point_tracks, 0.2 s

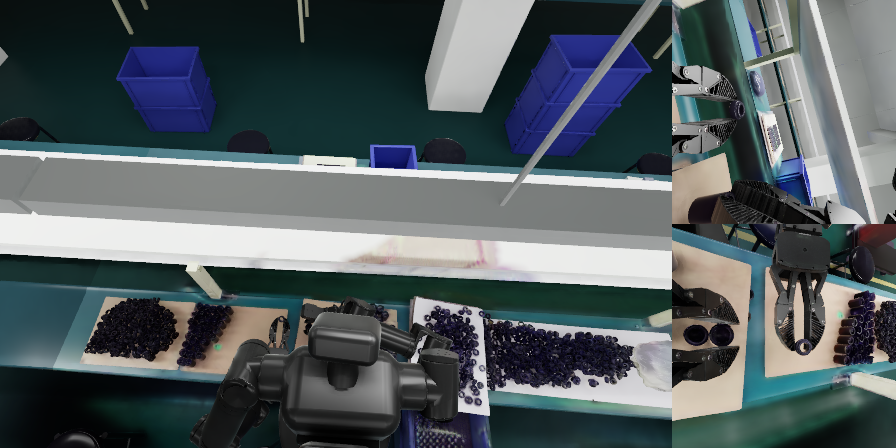R -112 408 1387, -57 39 72, 6 -86 51, 28. L -219 388 1388, 4 -85 52, 96 18 21, 22. Camera 1545, 1 -51 -86
0: (324.4, 321.1, 1.300)
1: (307.2, 332.9, 1.375)
2: (308.5, 320.8, 1.399)
10: (276.9, 353.1, 1.325)
11: (286.1, 322.2, 1.393)
12: (275.6, 321.0, 1.384)

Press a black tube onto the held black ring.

0: (321.9, 316.0, 1.251)
1: (304.1, 326.8, 1.329)
2: (305.1, 317.3, 1.347)
10: (276.9, 353.1, 1.325)
11: (285.4, 322.1, 1.392)
12: (276.2, 321.0, 1.384)
